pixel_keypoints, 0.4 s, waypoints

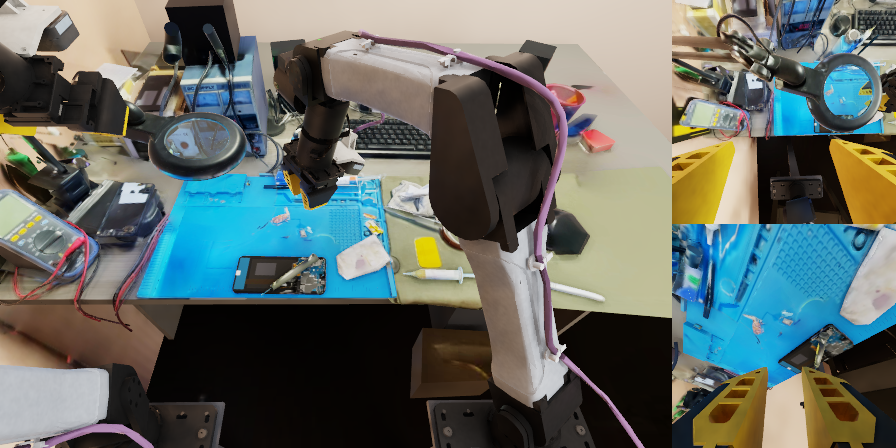R -55 -48 606, -25 65 72, 60 68 -41, 29. L -308 -114 402, -1 20 98, 100 1 0, 93. Camera 560, 0 -62 -78

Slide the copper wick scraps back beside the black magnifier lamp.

R532402402512476430542493437 L135250499287355499186352499
